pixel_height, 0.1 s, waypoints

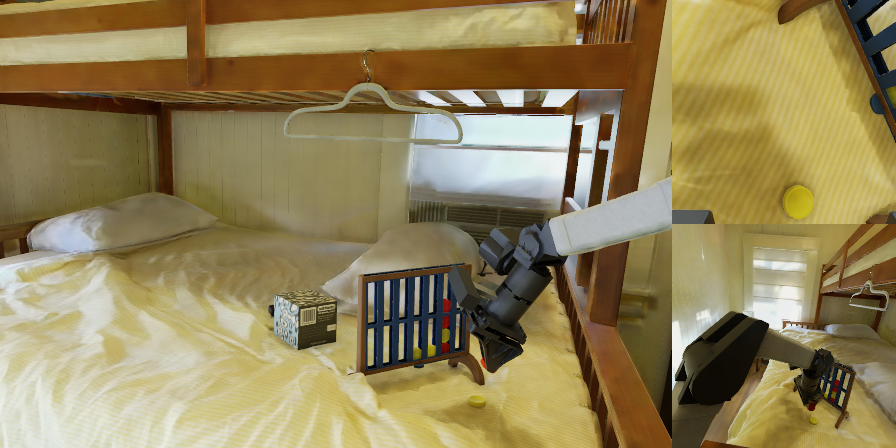R 289 386 756, -42 88 22, 1 -24 97, 28. Camera 482, 1 19 98, 100 -3 0

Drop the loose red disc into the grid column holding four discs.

R486332146512520529493
